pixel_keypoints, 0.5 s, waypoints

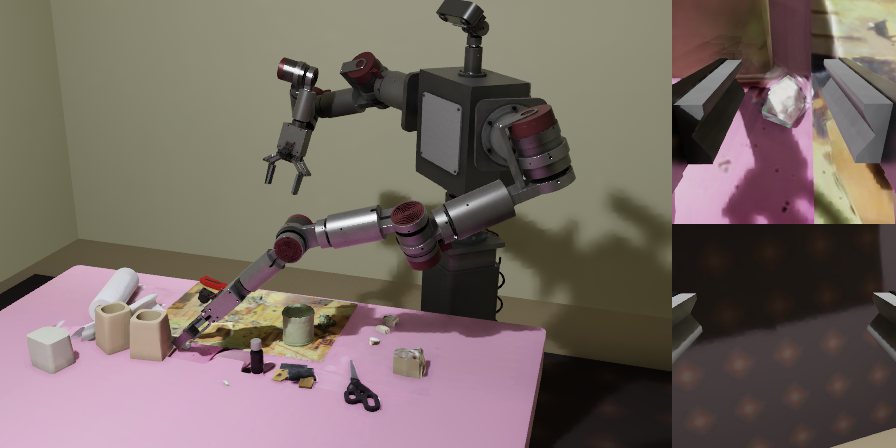R -168 -102 2395, -28 93 23, -86 -35 37, 82. L -339 250 1773, -70 58 42, 25 -35 90, 42. Camera 869, 0 -94 -34

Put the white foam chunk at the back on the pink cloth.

R455393500459458500431441500 L383624501355656503342678499
